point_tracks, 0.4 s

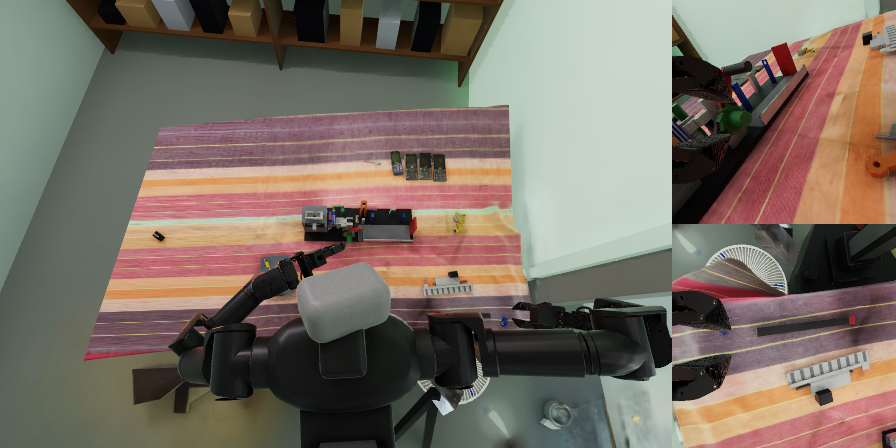R 615 309 1114, -28 17 95, 15 -97 21, 26. L 15 80 1221, 67 -30 68, -65 21 73, 36. Camera 1286, -2 -30 -96
0: (546.3, 317.9, 1.001)
1: (515.0, 321.2, 1.109)
2: (515.3, 307.3, 1.119)
10: (317.5, 257.3, 1.139)
11: (335.2, 246.6, 1.241)
12: (345.0, 244.1, 1.200)

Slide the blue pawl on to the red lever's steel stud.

0: (551.5, 319.5, 0.999)
1: (520.1, 323.9, 1.106)
2: (520.3, 309.9, 1.118)
10: (317.5, 257.3, 1.139)
11: (335.1, 246.6, 1.242)
12: (345.1, 244.1, 1.200)
